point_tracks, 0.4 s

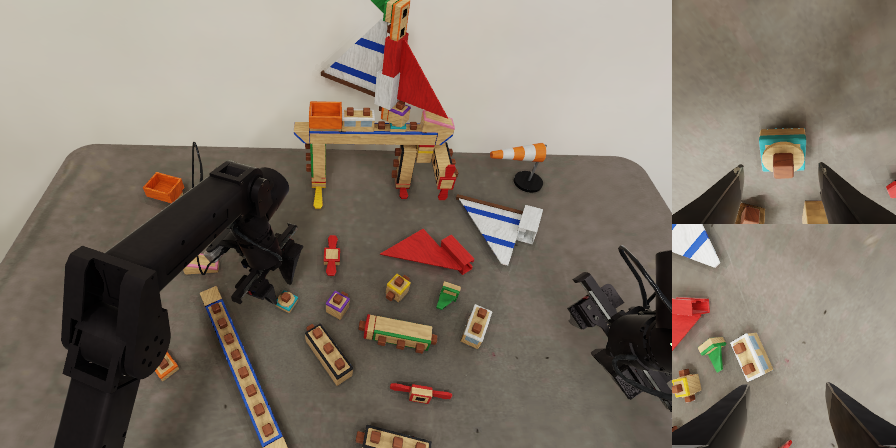R 328 148 581, -2 20 98, 51 85 -16, 44. L -97 116 784, 20 72 67, 49 -66 56, 45. Camera 716, 1 -65 -76
0: (653.7, 343.4, 0.463)
1: (572.6, 315.5, 0.586)
2: (602.1, 359.2, 0.576)
10: (259.1, 243.0, 0.703)
11: (291.0, 276.4, 0.802)
12: (270.3, 304.0, 0.765)

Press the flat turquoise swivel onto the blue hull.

0: (653.7, 343.3, 0.463)
1: (572.4, 315.2, 0.586)
2: (602.3, 359.6, 0.576)
10: (262.1, 250.0, 0.716)
11: (293.5, 281.9, 0.814)
12: (273.5, 309.5, 0.778)
